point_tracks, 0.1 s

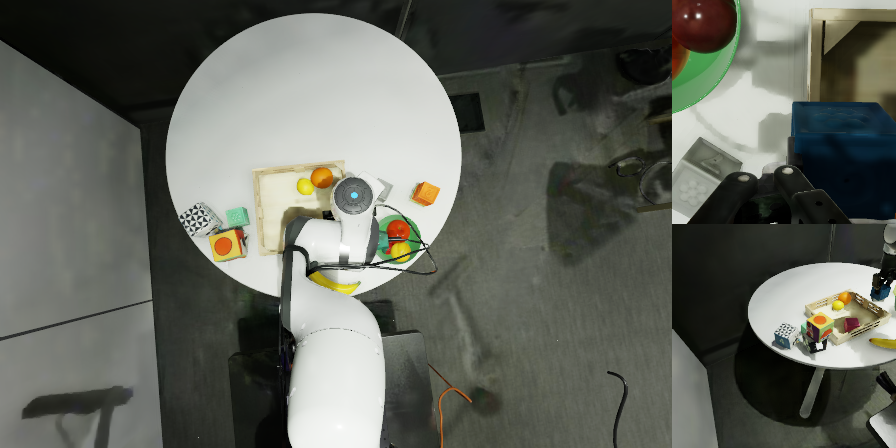R 36 -19 882, 2 10 99, -99 11 1, 53. Camera 1020, 1 -10 -100
0: (349.9, 211.7, 0.762)
1: (361.3, 216.1, 0.882)
2: (336.2, 218.9, 0.882)

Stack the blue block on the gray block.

0: (363.1, 200.1, 0.756)
1: (364.5, 208.7, 0.875)
2: (353.0, 208.0, 0.875)
